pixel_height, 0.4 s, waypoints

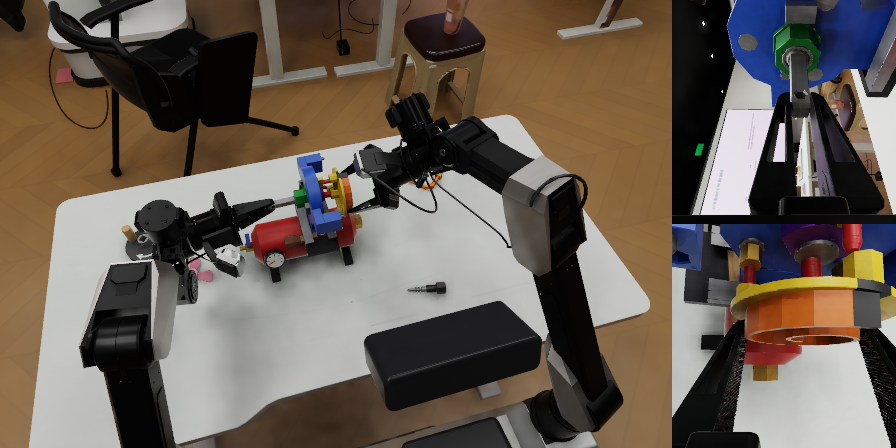R 24 639 513, -79 61 1, -25 -33 91, 66. L -123 634 476, 91 -2 42, 2 100 1, 11. Camera 805, 0 82 57, 100 0 0

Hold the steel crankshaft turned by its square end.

R347192167500500500459 L268206171500500500489
